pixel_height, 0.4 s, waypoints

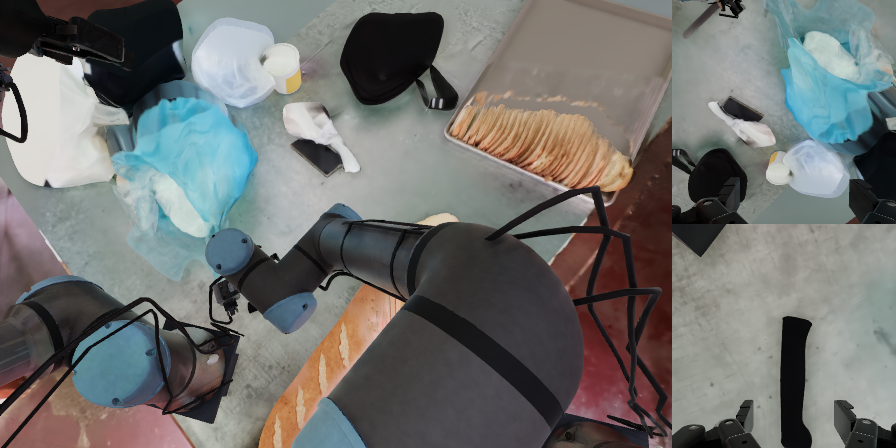R -236 864 190, 0 100 -1, -42 1 91, 69. L -358 353 399, 9 89 44, -98 0 20, 88. Camera 892, -11 92 38, 99 11 0

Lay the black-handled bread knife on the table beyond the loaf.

R280294016500500500501
